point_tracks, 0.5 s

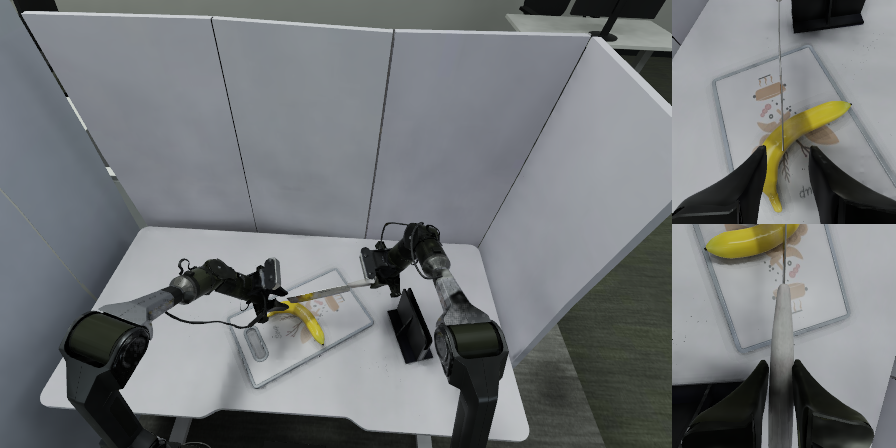R 99 151 914, -39 55 74, -21 -83 52, 18. L -137 198 896, 62 39 68, 16 79 -60, 34. Camera 929, 2 -67 -74
0: (397.1, 259.5, 0.825)
1: (375.5, 287.9, 0.904)
2: (371.7, 274.7, 0.924)
10: (246.5, 288.2, 0.814)
11: (284.0, 310.4, 0.880)
12: (282.6, 291.3, 0.912)

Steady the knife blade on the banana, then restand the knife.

0: (397.1, 259.6, 0.825)
1: (374.6, 284.9, 0.909)
2: (372.6, 277.9, 0.919)
10: (262.0, 285.9, 0.821)
11: (297.4, 303.9, 0.894)
12: (296.1, 292.3, 0.914)
